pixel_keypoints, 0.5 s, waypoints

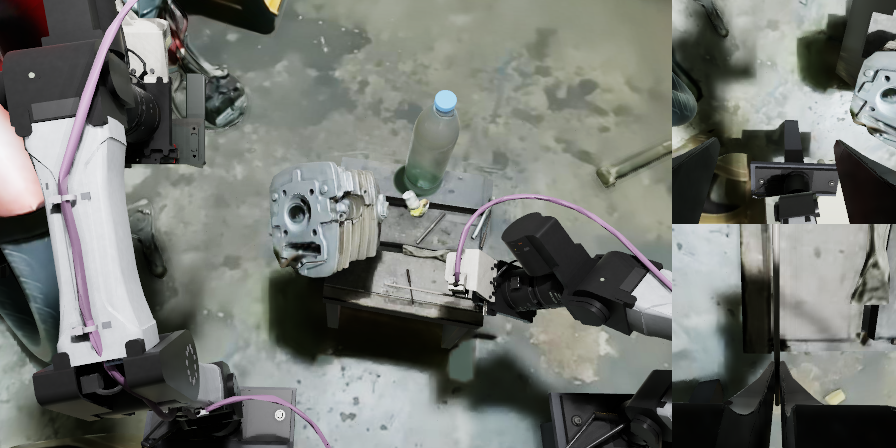R 239 122 848, -49 20 85, 16 -94 31, 3. L -214 -84 664, 1 -4 100, 100 0 -1, 87. Camera 872, 0 -41 -91

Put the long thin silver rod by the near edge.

R707615533652645530652628530 L289385500
